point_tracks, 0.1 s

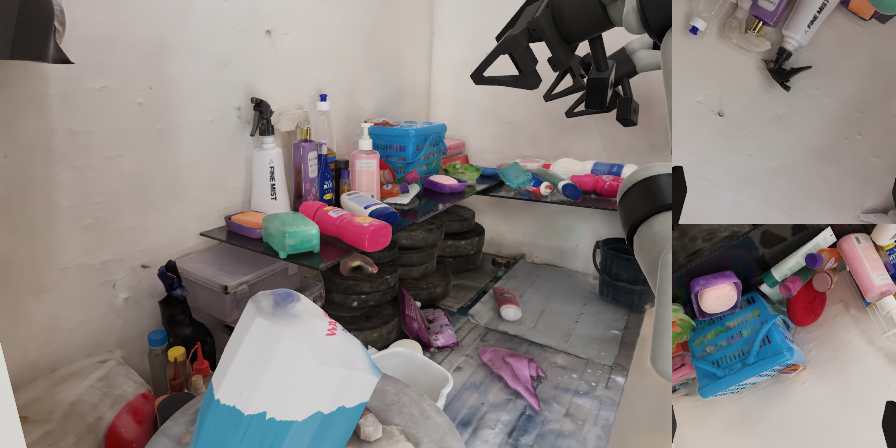R 438 -233 923, -64 43 63, -75 -19 -63, 89. L 195 -207 586, -60 15 78, -50 69 -52, 89. Camera 574, 0 -95 -31
0: (624.2, 64.5, 0.847)
1: (573.3, 113.9, 0.957)
2: (547.7, 94.1, 0.888)
10: (593.6, 7.0, 0.492)
11: (478.6, 80.2, 0.558)
12: (507.6, 35.1, 0.614)

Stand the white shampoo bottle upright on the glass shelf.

10: (575.1, -7.6, 0.490)
11: (463.2, 67.3, 0.563)
12: (495.4, 18.3, 0.613)
